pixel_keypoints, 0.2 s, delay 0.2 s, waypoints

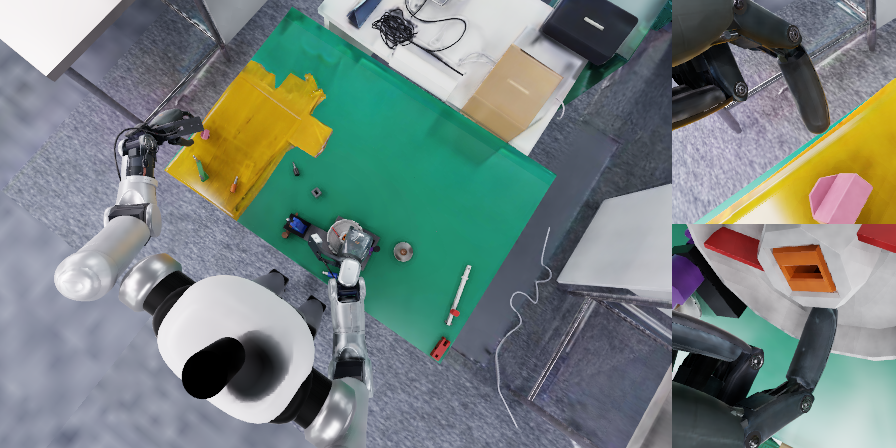R 39 51 1078, 8 -4 100, 46 -89 -7, 43, tips 82 127 66, 56 139 146, 33 96 74, 11 104 76, -12 113 68. L -490 -319 1085, 38 13 92, -20 98 -5, 55, tips 54 -119 103, 2 -149 153, -10 -96 73, -31 -98 75, -50 -97 68. Camera 1117, 1 -13 -99

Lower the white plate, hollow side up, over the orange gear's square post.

R514528501511532500517513501t500500500i500500500 L327339500356379500361344500t499499498i500501500
